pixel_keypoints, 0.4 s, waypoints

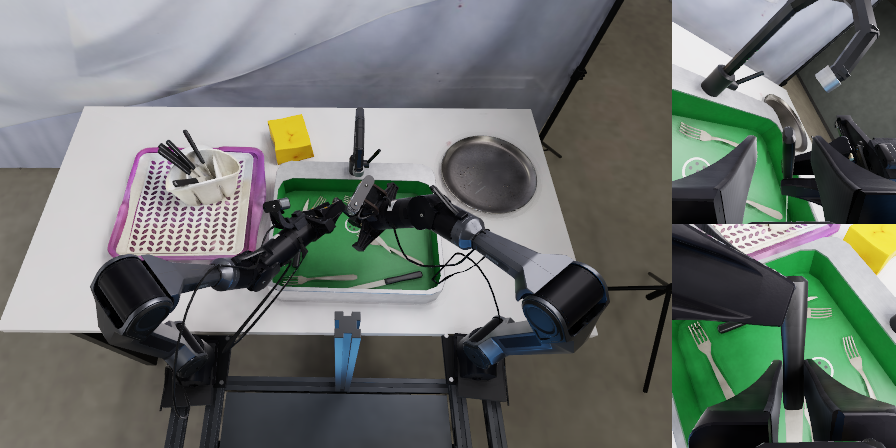R 45 -14 911, -54 4 84, 48 -80 35, 15. L -10 -35 890, 68 -56 48, 56 -3 -83, 42. Camera 974, 0 -47 -88

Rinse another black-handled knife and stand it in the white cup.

R556483498518491500523481494 L462518503510469505495471499
